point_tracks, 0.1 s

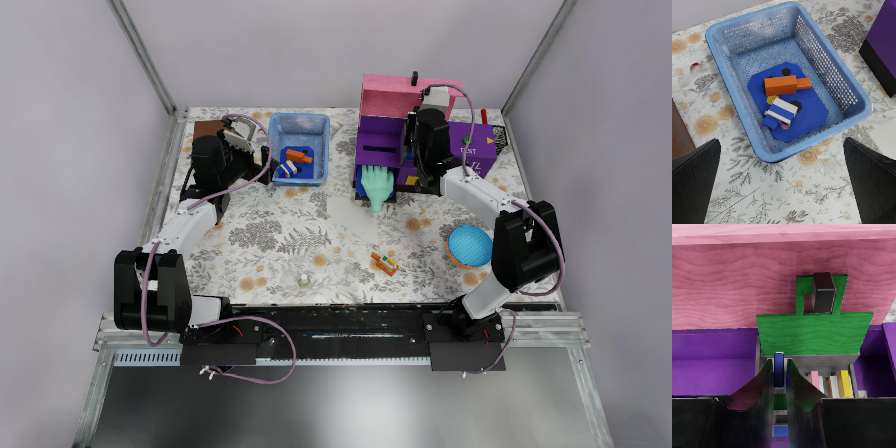R 213 -263 946, 8 -76 65, 100 10 -1, 7. L -196 -175 928, 43 -62 66, 90 39 -22, 92. Camera 940, 2 -47 -88
0: (420.0, 152.9, 0.868)
1: (411.7, 123.7, 0.946)
2: (421.8, 124.7, 0.946)
10: (231.6, 181.5, 0.849)
11: (278.9, 163.9, 0.916)
12: (242.0, 148.8, 0.940)

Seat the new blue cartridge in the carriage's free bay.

0: (419.5, 157.1, 0.878)
1: (412.2, 128.9, 0.958)
2: (419.7, 129.6, 0.958)
10: (226.2, 187.7, 0.838)
11: (276.7, 171.1, 0.899)
12: (241.2, 152.4, 0.925)
